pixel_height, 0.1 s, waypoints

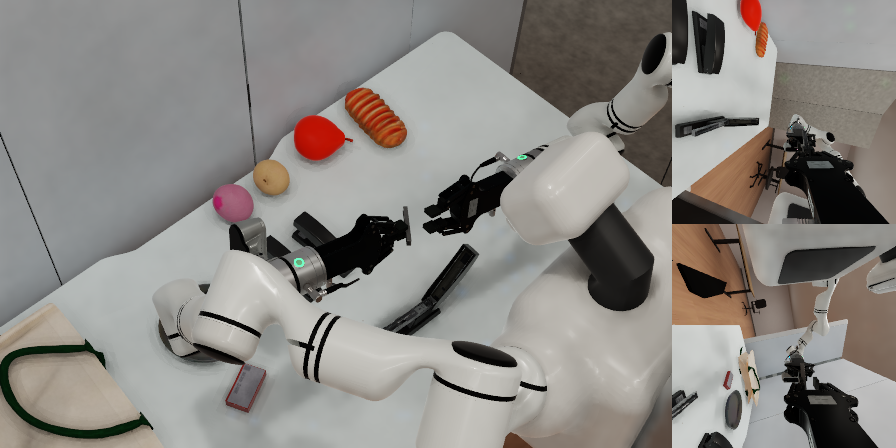R 134 1148 824, -82 -16 -55, 3 -97 25, 23. L 86 1143 801, 82 18 54, 4 -97 26, 8. Camera 1426, 0 82 58, 100 0 0

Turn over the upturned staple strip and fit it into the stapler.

R433219278500500500501 L400229284500500500492
